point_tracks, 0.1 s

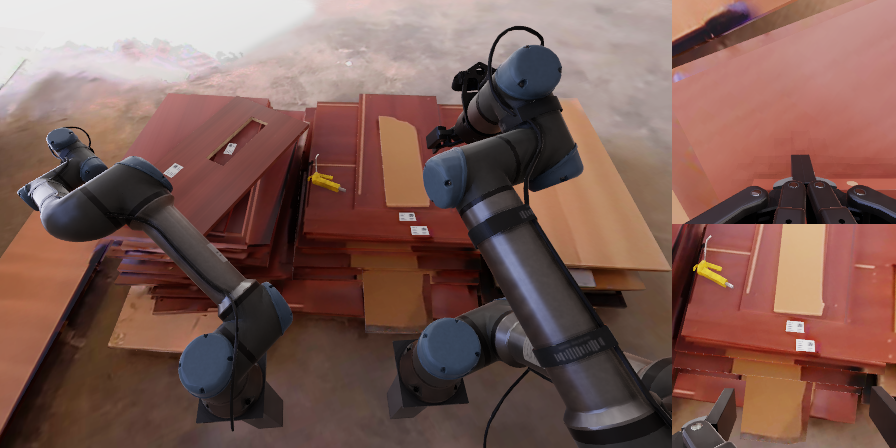R 263 -169 793, -2 12 99, 100 -9 3, 88. L -846 -97 1328, -8 52 85, 51 -71 48, 0. Camera 1201, -2 -57 -82
0: (476.1, 126.6, 0.674)
1: (430.2, 149.9, 0.792)
2: (477.9, 146.0, 0.795)
10: (92.9, 177.8, 1.226)
11: (111.1, 196.1, 1.333)
12: (106.6, 199.9, 1.323)

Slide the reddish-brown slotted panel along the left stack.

10: (93.1, 178.4, 1.225)
11: (112.0, 197.3, 1.331)
12: (107.6, 201.0, 1.321)
